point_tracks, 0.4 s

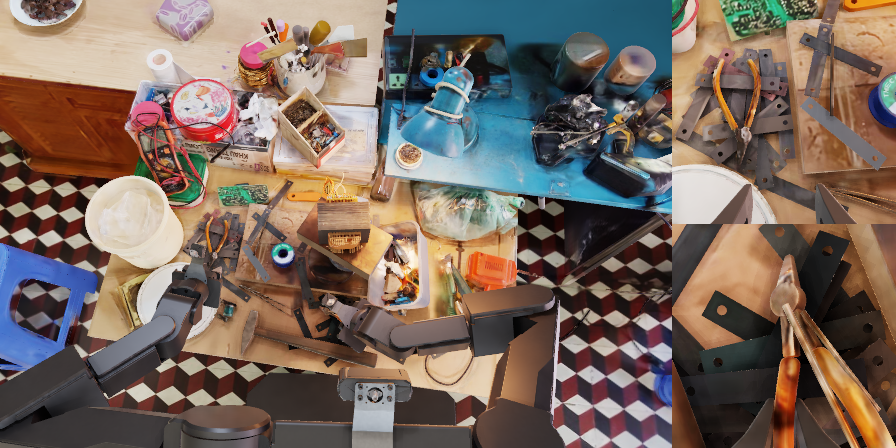R 28 233 1228, -32 15 94, 54 -78 31, 10. L -271 100 1154, 15 -37 91, 97 21 -8, 31. Camera 1267, 1 -35 -93
0: (367.3, 326.0, 1.116)
1: (344.5, 329.6, 1.224)
2: (351.3, 318.9, 1.233)
10: (189.4, 297.6, 1.044)
11: (222.9, 272.5, 1.152)
12: (200.5, 267.5, 1.156)

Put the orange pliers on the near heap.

0: (366.7, 326.5, 1.122)
1: (346.2, 328.2, 1.232)
2: (350.8, 321.0, 1.238)
10: (189.7, 300.5, 1.041)
11: (223.6, 275.2, 1.149)
12: (200.7, 269.8, 1.153)
